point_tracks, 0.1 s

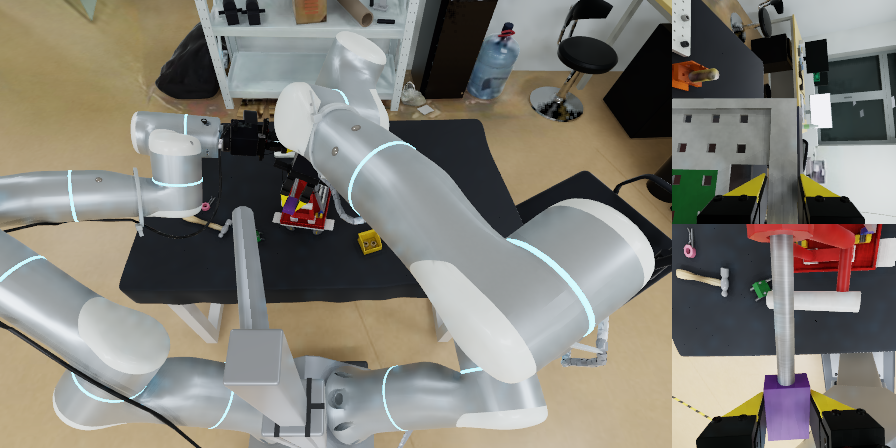R -105 -47 850, -41 69 60, 91 33 25, 26. L -103 -211 959, 95 0 30, 26 -49 -83, 19. Camera 965, 2 -55 -84
0: (309.9, 163.1, 0.778)
1: (281.6, 200.3, 0.844)
2: (300.1, 207.0, 0.855)
10: (250.0, 140.3, 0.923)
11: (298.2, 138.5, 0.943)
12: (295.6, 148.5, 0.975)

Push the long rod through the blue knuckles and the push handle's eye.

0: (308.8, 159.0, 0.783)
1: (287.0, 198.5, 0.853)
2: (295.1, 201.3, 0.858)
10: (250.0, 140.3, 0.923)
11: (297.6, 140.9, 0.950)
12: (296.3, 146.1, 0.967)
